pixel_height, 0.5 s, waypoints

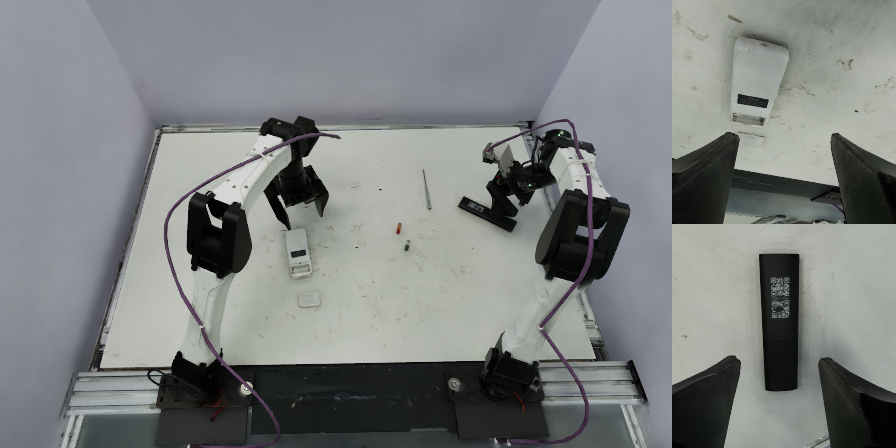R 400 869 600, -44 84 32, 57 -1 82, 64. L -93 848 543, 1 100 0, 90 0 44, 80. Camera 950, -1 85 52, 100 2 0

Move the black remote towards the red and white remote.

R496204061501498504499 L303217103500500500499
